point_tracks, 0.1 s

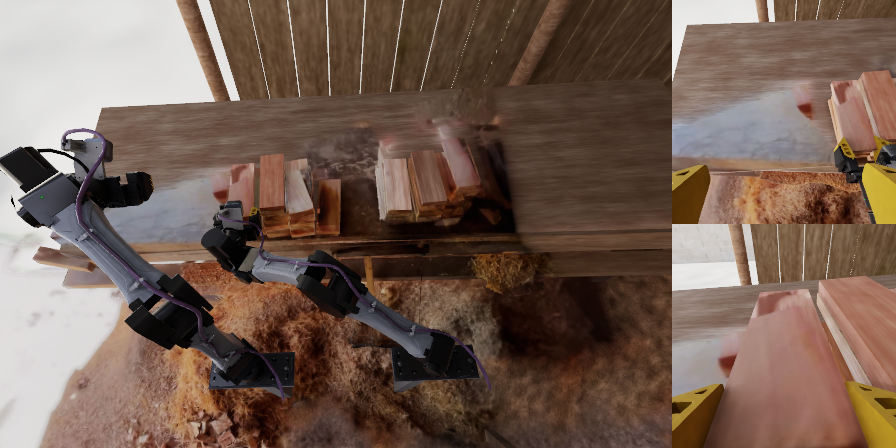R -281 -37 1020, -8 -77 63, 100 -6 4, 69. L -460 -90 749, -2 -34 94, 100 -4 1, 93. Camera 959, -1 -50 -87
0: (235.1, 244.6, 0.943)
1: (224.0, 212.3, 1.018)
2: (254.9, 210.4, 1.022)
10: (84.2, 197.0, 0.636)
11: (147.3, 181.0, 0.749)
12: (94.2, 183.1, 0.748)

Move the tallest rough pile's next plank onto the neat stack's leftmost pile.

0: (236.7, 247.0, 0.958)
1: (228.8, 214.9, 1.034)
2: (254.2, 213.3, 1.035)
10: (84.2, 196.9, 0.636)
11: (147.4, 180.9, 0.749)
12: (94.2, 183.0, 0.748)
